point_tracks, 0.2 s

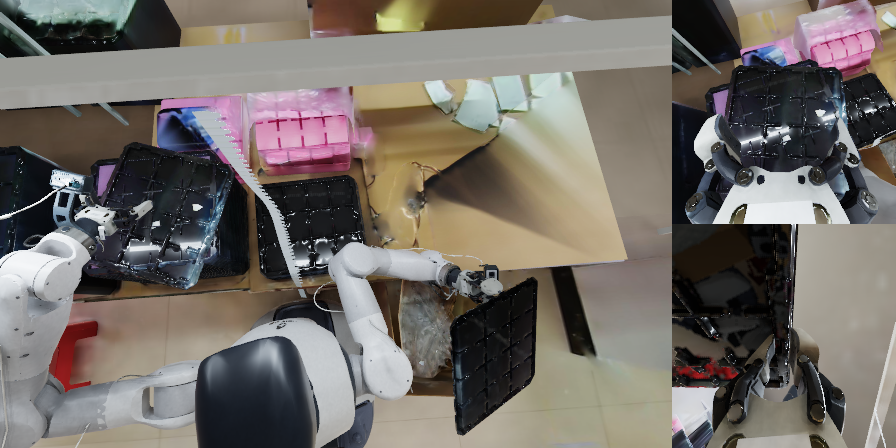R 429 192 824, 47 19 -86, -15 -95 -29, 18. L -499 -66 738, 15 -66 74, 98 18 -4, 126. Camera 1145, 0 -24 -97
0: (460.6, 280.6, 0.928)
1: (497.5, 302.4, 0.830)
2: (497.5, 289.8, 0.819)
10: (89.0, 230.1, 0.650)
11: (155.7, 201.5, 0.735)
12: (97.2, 190.7, 0.741)

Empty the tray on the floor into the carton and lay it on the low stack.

0: (461.4, 280.9, 0.923)
1: (498.2, 299.5, 0.821)
2: (498.1, 292.6, 0.815)
